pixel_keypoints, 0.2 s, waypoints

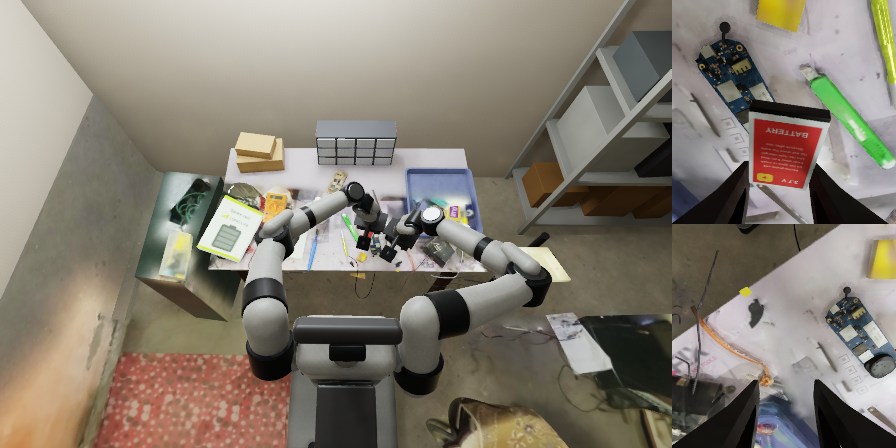R 205 68 1205, 0 47 89, -84 -49 25, 33. L 120 16 1270, 5 37 93, -95 -26 16, 36. Camera 1205, -1 -46 -89

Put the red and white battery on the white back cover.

R563502508566533506549520508 L526486493520504493533509494
